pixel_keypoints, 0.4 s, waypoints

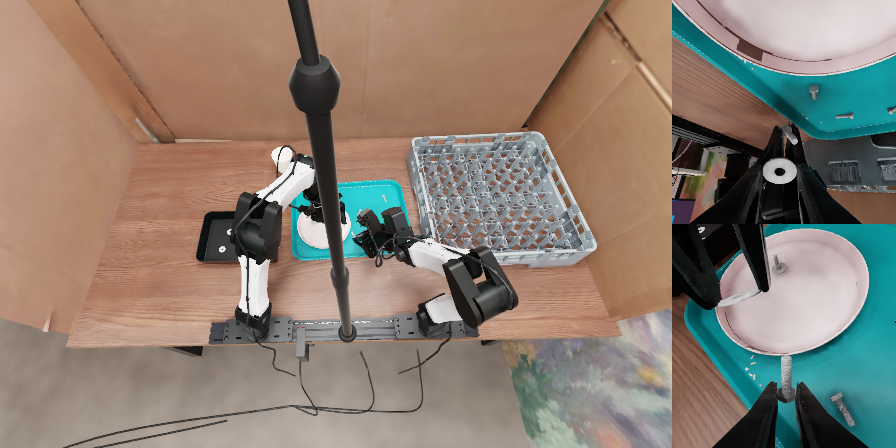R 68 48 1020, -66 -2 75, 64 -54 55, 10. L 16 3 990, 53 65 54, 47 -76 45, 20. Camera 989, -2 -49 -87

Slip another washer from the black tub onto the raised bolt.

R550524495518523495522517490 L490459500513493497509505502
